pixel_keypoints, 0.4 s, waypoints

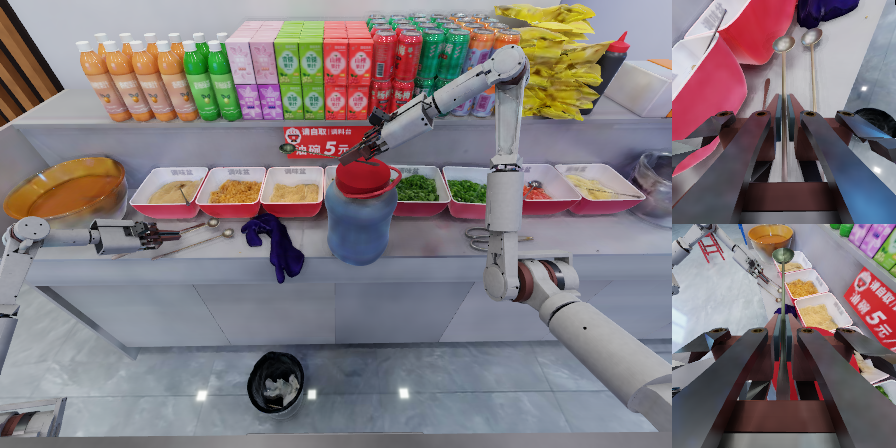R 24 -144 623, -73 31 61, 28 -68 68, 5. L -482 34 856, 49 2 87, 47 84 -28, 6. Base. Head 0 46. Camera 1484, 0 -70 -71

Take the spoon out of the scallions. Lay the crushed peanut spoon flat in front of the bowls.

R547358500500407495502400489 L297520516342523515340516513 B500500500
